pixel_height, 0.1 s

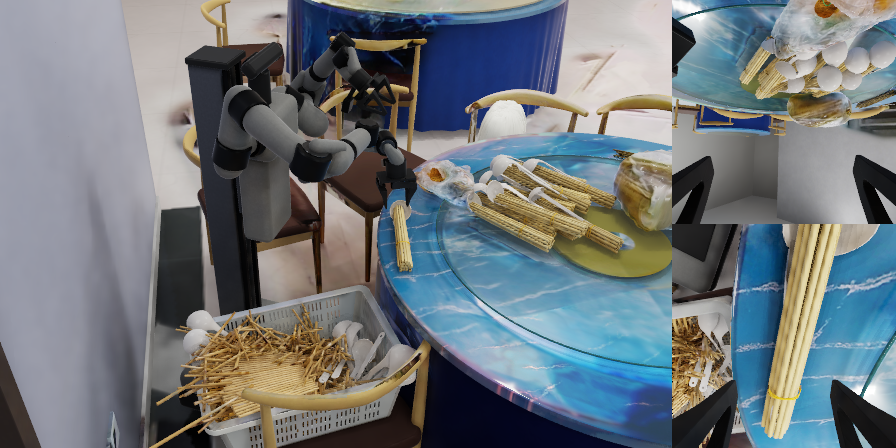R 171 1026 1601, 5 100 -8, 99 -4 15, 58. L 152 827 1821, 73 61 -29, 35 3 94, 89. Camera 1136, 0 56 83, 100 0 0

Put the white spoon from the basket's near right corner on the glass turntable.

R388214118510478502505
